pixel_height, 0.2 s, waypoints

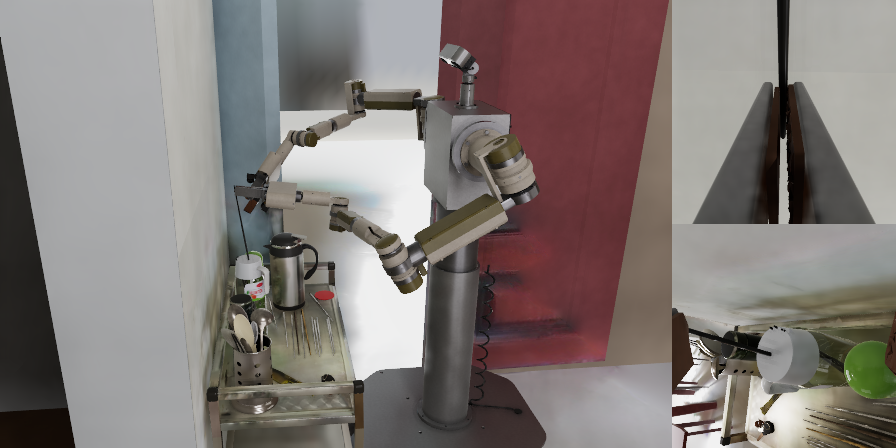R -281 603 1855, -44 57 -70, -17 71 68, 84. L -283 515 1693, -99 -11 -2, 2 -1 -100, 2. Camera 1000, 0 34 94, 100 0 0

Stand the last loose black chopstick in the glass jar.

R249202397 L243211424500500500498
